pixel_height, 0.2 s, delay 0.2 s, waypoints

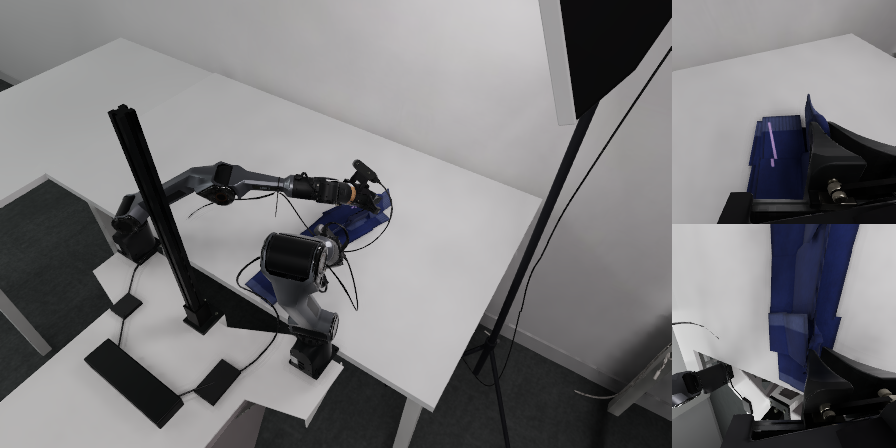R -84 952 749, -35 82 46, 64 57 -52, 12. L 123 918 975, 62 59 51, 60 5 -80, 12. Camera 1002, 1 73 69, 100 -1 0

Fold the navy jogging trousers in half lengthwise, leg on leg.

R300269047499500500488 L379205072501506499488
